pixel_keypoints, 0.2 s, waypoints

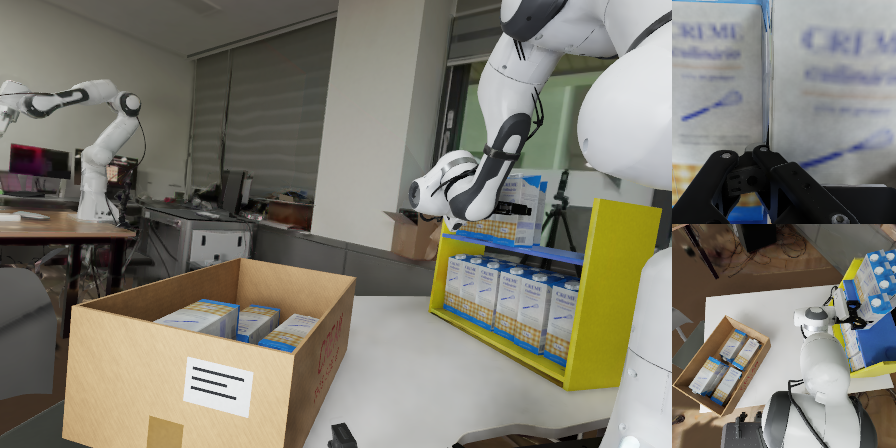R 513 -37 1001, 93 10 35, 35 9 -93, 69. Camera 359, 12 -99 -7

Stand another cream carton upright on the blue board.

R647483504664489513695494496
